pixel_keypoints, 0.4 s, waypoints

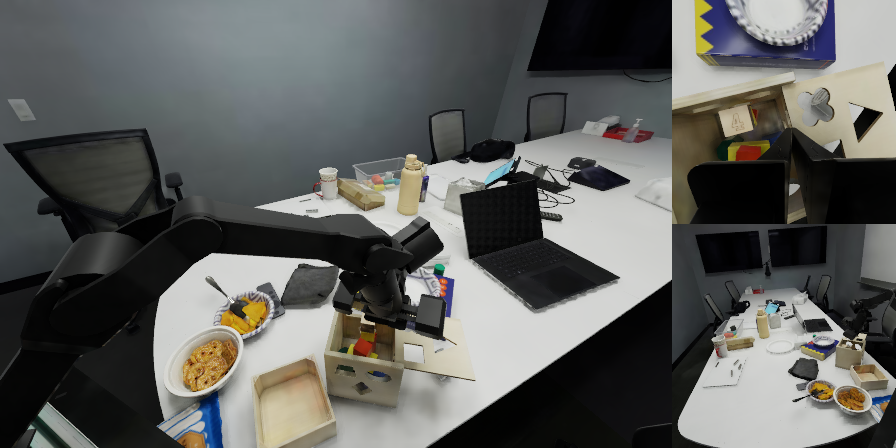R 107 187 482, 30 66 69, 88 9 -46, 0. Camera 567, -3 -85 -52

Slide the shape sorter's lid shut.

R560609489566658474576662472
